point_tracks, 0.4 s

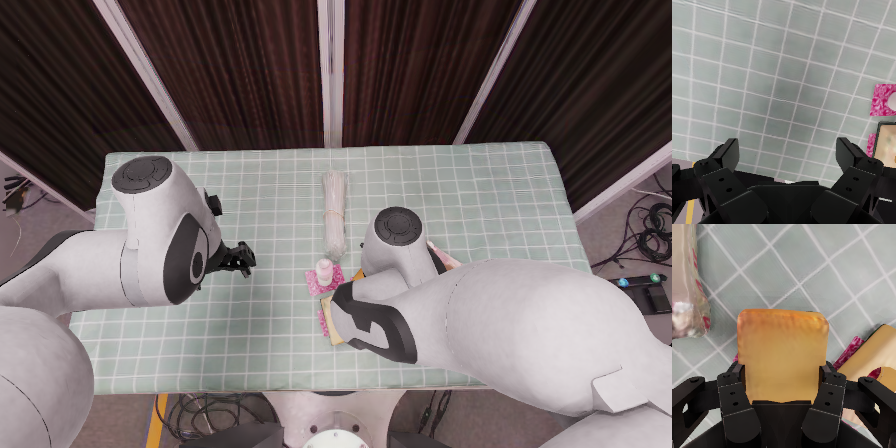R 89 135 854, 0 41 91, -60 73 -33, 55. L -218 104 735, 3 50 86, 96 -24 11, 85. Camera 886, 0 -40 -92
0: (382.0, 268.4, 0.745)
1: (385.4, 271.5, 0.866)
2: (366.4, 298.0, 0.842)
10: (201.0, 250.8, 0.631)
11: (249.1, 271.6, 0.740)
12: (194.4, 285.7, 0.729)

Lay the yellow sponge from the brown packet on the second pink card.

0: (377.0, 266.7, 0.774)
1: (376.3, 276.5, 0.890)
2: (367.6, 288.4, 0.879)
10: (201.1, 250.7, 0.631)
11: (248.9, 271.6, 0.740)
12: (194.4, 285.7, 0.729)
